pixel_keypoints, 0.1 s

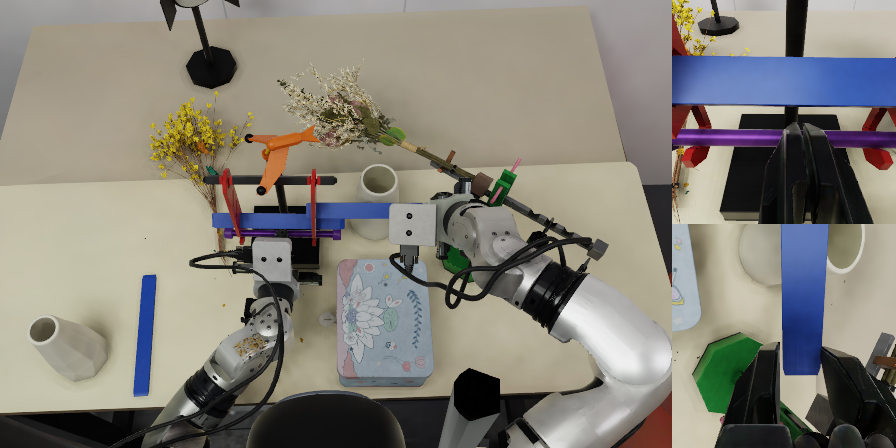R 133 -17 792, -17 -14 98, 0 -99 -14, 22. L -79 16 860, 3 -75 66, 100 1 -2, 0. Camera 864, -1 -46 -89

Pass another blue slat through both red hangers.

R608499500578492499579470502
